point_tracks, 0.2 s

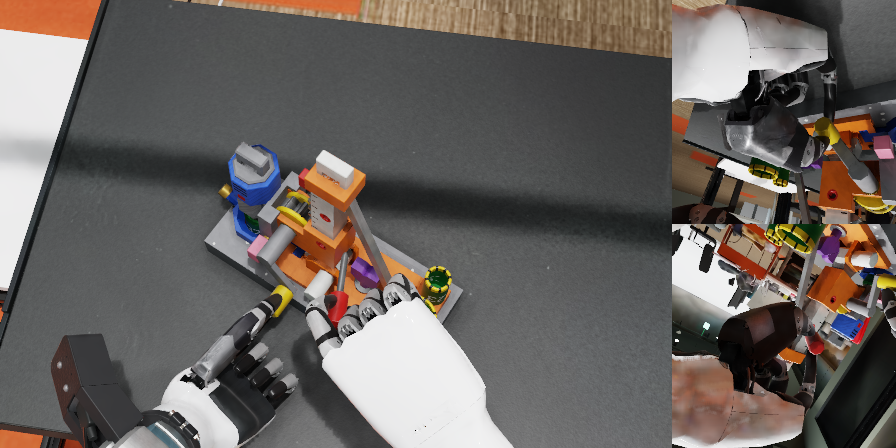R 2 62 634, -33 -49 80, -64 -51 -57, 13, tips 10 89 181, 0 118 180, -11 82 116, -28 85 117, -46 87 119. L -54 69 738, 56 -75 34, 13 -32 -94, 15, tips 6 -85 182, -4 -119 178, -16 -84 118, -33 -83 117, -51 -87 118. Camera 765, 0 -41 -91
0: (400.6, 413.0, 0.537)
1: (352.6, 315.6, 0.643)
2: (324.5, 295.7, 0.624)
3: (0.010, 0.089, 0.181)
4: (0.000, 0.118, 0.180)
5: (-0.011, 0.082, 0.116)
6: (-0.028, 0.085, 0.117)
7: (-0.046, 0.087, 0.119)
10: (190.6, 414.9, 0.697)
11: (276.5, 297.2, 0.722)
12: (274.0, 306.5, 0.754)
13: (0.006, -0.085, 0.182)
14: (-0.004, -0.119, 0.178)
15: (-0.016, -0.084, 0.118)
16: (-0.033, -0.083, 0.117)
17: (-0.051, -0.087, 0.118)

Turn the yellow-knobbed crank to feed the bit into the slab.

0: (400.9, 413.1, 0.537)
1: (347.3, 311.8, 0.640)
2: (330.5, 299.8, 0.628)
10: (205.2, 423.0, 0.690)
11: (290.5, 305.6, 0.721)
12: (289.1, 311.1, 0.740)
